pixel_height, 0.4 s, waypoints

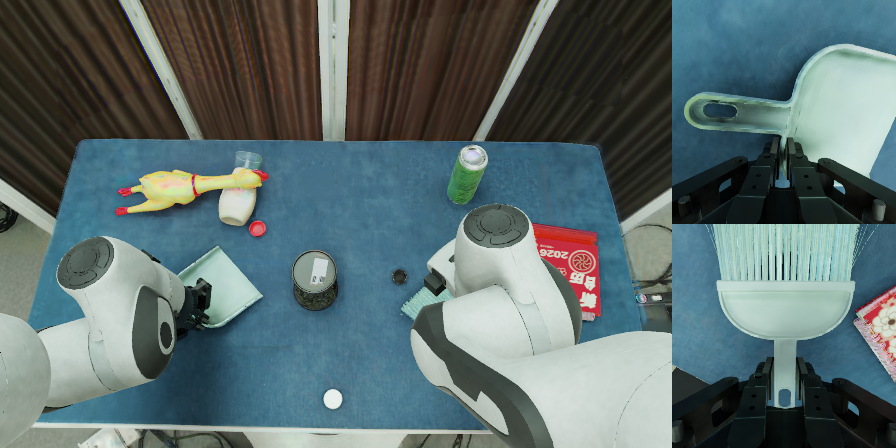R 232 795 123, 19 96 -22, 76 -1 64, 19. L -256 836 154, 12 99 -2, 57 -5 82, 6. Camera 873, -1 93 38, 100 1 0

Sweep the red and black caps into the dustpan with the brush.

R468322068500499500481 L199321037500500500494
